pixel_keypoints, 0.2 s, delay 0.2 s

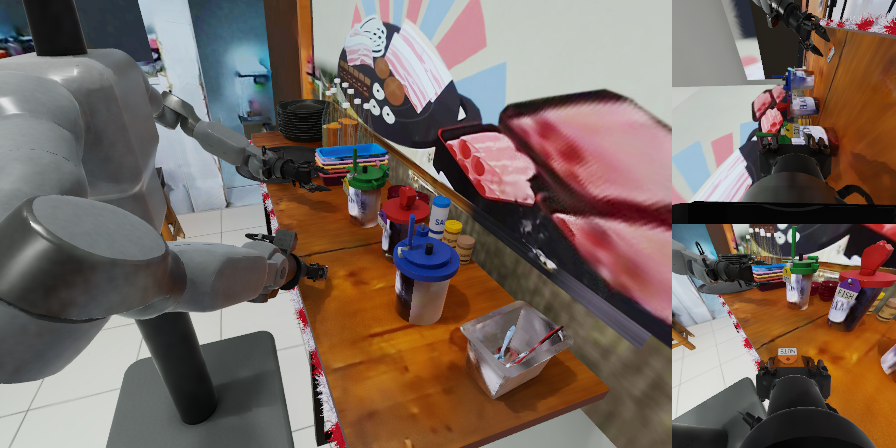R -57 120 878, 25 14 96, 95 15 -27, 62. L -25 -137 1070, 83 28 -48, 1 85 53, 58. Camera 590, -1 -85 -53

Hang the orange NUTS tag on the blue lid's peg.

R463568520464563519495573517 L464425500493455502492418498
